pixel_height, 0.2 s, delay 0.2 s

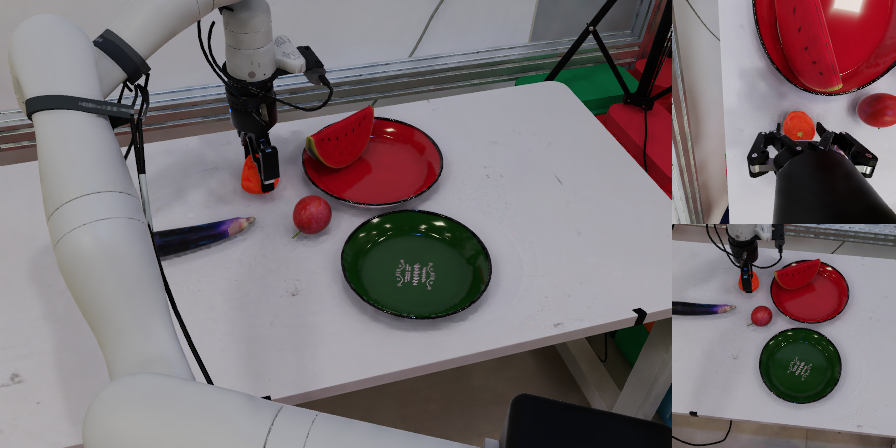R -130 796 959, 0 100 0, 40 0 -92, 79. Camera 813, 0 69 73, 100 0 0

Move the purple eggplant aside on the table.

R244166063500501501491
